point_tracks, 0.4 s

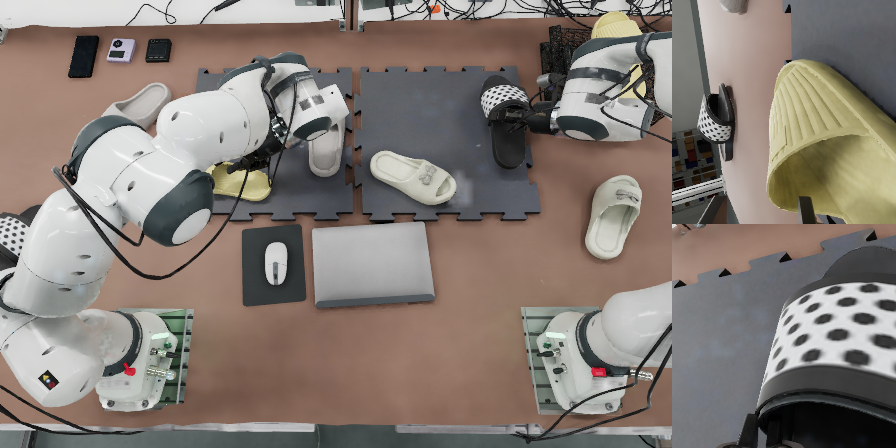R 427 -286 1063, -51 -25 82, 85 0 53, 10. L -288 -150 1034, -86 40 31, 45 33 83, 45. Camera 1036, -2 -32 -95
0: (538.4, 117.8, 0.964)
1: (493.0, 115.7, 1.055)
2: (500.2, 117.3, 1.071)
10: (261.9, 144.3, 0.997)
11: (232.8, 171.4, 1.061)
12: (215.6, 159.9, 1.007)

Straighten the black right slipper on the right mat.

0: (536.4, 121.2, 0.977)
1: (493.5, 118.4, 1.072)
2: (498.4, 119.5, 1.082)
10: (261.9, 144.3, 0.997)
11: (232.8, 171.3, 1.061)
12: (215.6, 159.9, 1.007)
